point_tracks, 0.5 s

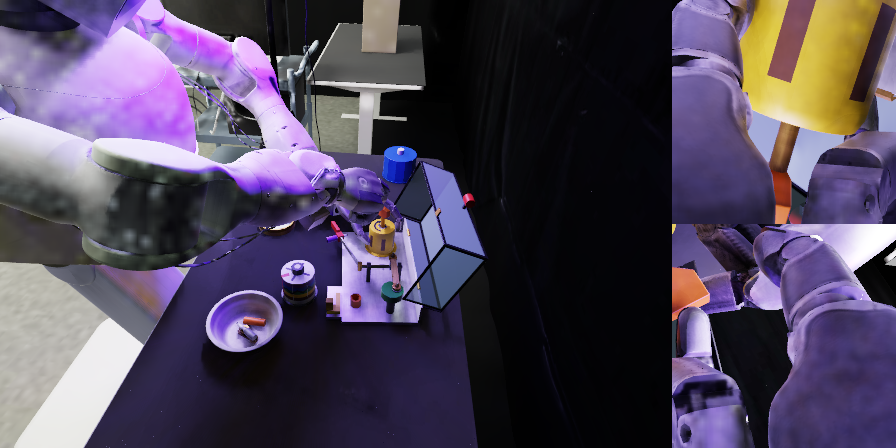R 62 -44 881, 12 33 93, -98 -11 16, 37, tips -51 -69 196, -48 -120 201, -27 -77 97, -7 -80 92, 12 -87 82. L 104 22 942, 41 91 -6, 91 -41 1, 61, tips -54 58 191, -54 136 198, -27 81 97, -7 82 90, 12 88 79. Camera 653, 0 -78 -63
0: (361.4, 179.5, 0.769)
1: (378.0, 205.0, 0.876)
2: (351.8, 202.4, 0.886)
3: (-0.051, -0.069, 0.196)
4: (-0.048, -0.120, 0.201)
5: (-0.027, -0.077, 0.097)
6: (-0.007, -0.080, 0.092)
7: (0.012, -0.087, 0.082)
10: (359.6, 186.3, 0.950)
11: (397.0, 226.2, 0.942)
12: (364.9, 240.5, 0.942)
13: (-0.054, 0.058, 0.191)
14: (-0.054, 0.136, 0.198)
15: (-0.027, 0.081, 0.097)
16: (-0.007, 0.082, 0.090)
17: (0.012, 0.088, 0.079)

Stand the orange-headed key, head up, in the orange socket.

0: (389.6, 167.8, 0.782)
1: (393.0, 200.8, 0.889)
2: (369.0, 206.6, 0.878)
10: (359.5, 186.4, 0.949)
11: (393.9, 227.6, 0.942)
12: (367.8, 239.2, 0.941)
14: (-0.054, 0.135, 0.198)
